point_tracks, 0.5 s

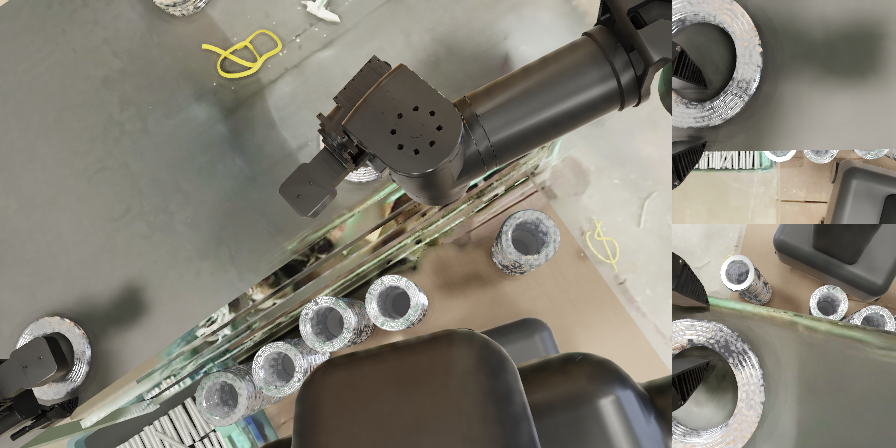R 69 -86 857, 19 14 97, -69 -69 24, 43. L -396 236 902, 19 13 97, 50 84 -21, 44. Camera 853, -19 -14 -97
0: (374.5, 137.4, 0.741)
1: (402.6, 177.0, 0.850)
2: (369.9, 146.3, 0.865)
10: (1.8, 399.7, 0.785)
11: (70.0, 407.8, 0.895)
12: (51.9, 368.4, 0.908)

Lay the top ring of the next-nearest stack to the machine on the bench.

0: (393.2, 106.1, 0.693)
1: (420.7, 152.6, 0.802)
2: (385.4, 120.1, 0.817)
10: (-6.2, 425.5, 0.741)
11: (65.2, 428.1, 0.853)
12: (48.9, 383.7, 0.864)
